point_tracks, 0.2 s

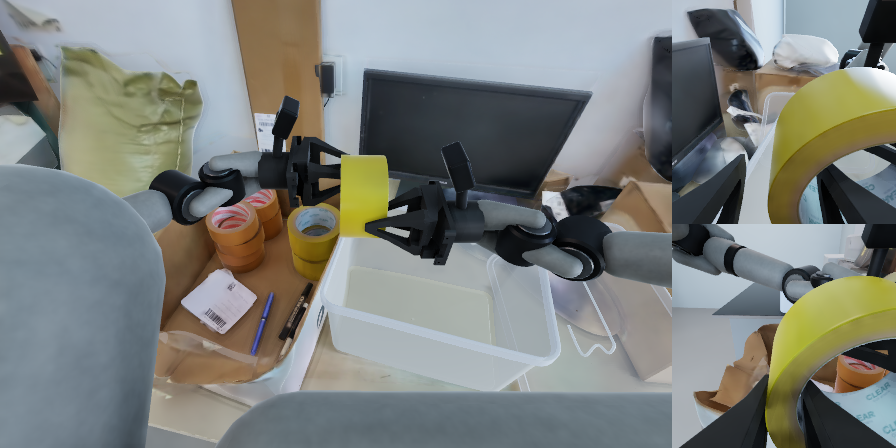R 50 -3 440, -100 0 1, 1 -71 70, 19. L 22 -81 506, 100 0 1, 0 72 -70, 44. Base. Camera 620, 0 -70 -72
0: (464.1, 221.5, 0.439)
1: (374.5, 232.1, 0.427)
2: (372.3, 211.3, 0.454)
10: (271.8, 170.7, 0.505)
11: (351.4, 184.5, 0.483)
12: (350.0, 159.0, 0.528)
base: (0.000, 0.000, 0.000)

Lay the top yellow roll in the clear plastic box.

0: (464.1, 221.4, 0.439)
1: (373.9, 226.6, 0.433)
2: (372.8, 216.0, 0.447)
10: (260.9, 168.3, 0.503)
11: (340.0, 182.6, 0.480)
12: (340.1, 156.8, 0.525)
